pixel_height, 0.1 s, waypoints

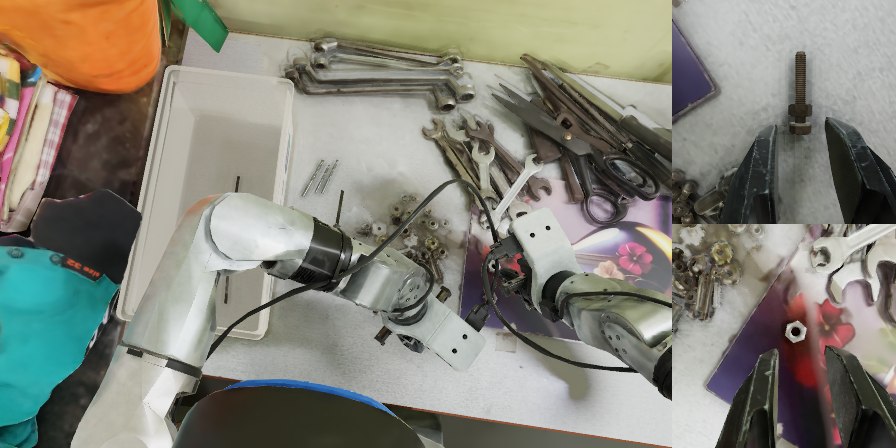R 225 661 124, -19 89 41, 91 1 41, 24. L 116 703 41, 32 90 -29, -64 -1 -77, 23. Camera 722, 0 96 27, 100 0 0

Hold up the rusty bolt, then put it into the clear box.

R513269060501501500499 L423337014501500500477
